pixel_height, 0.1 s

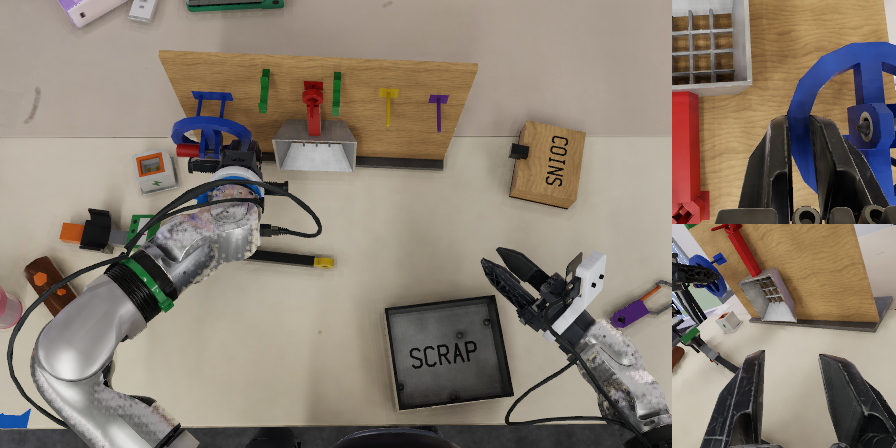R 192 824 207, -69 8 72, 66 49 57, 31. L -109 797 342, 0 60 80, -100 -4 4, 12. Camera 959, 0 96 29, 100 0 0

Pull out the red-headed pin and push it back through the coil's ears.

R497259135500500500501 L246131162500500499488
